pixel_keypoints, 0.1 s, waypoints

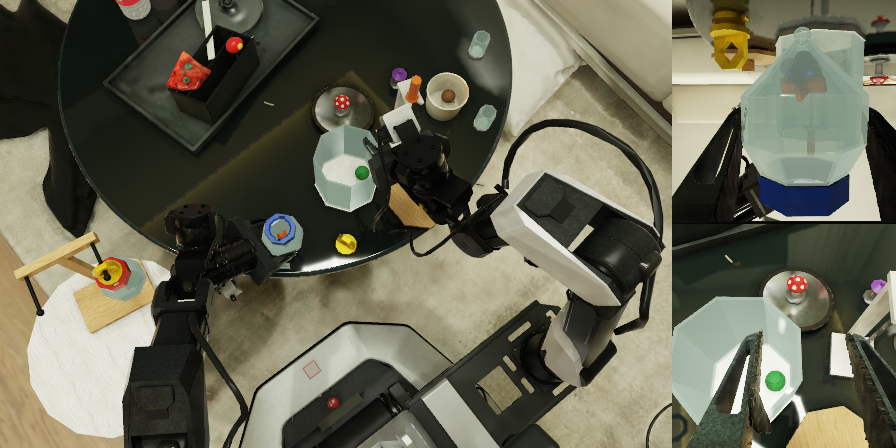R 75 -139 876, -41 -62 67, 88 -46 11, 45. L -95 21 930, 65 -31 69, -61 -76 23, 66. Camera 992, 0 -29 -96

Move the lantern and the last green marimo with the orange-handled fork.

R610402513557346510595325509 L390556500432495498457543501
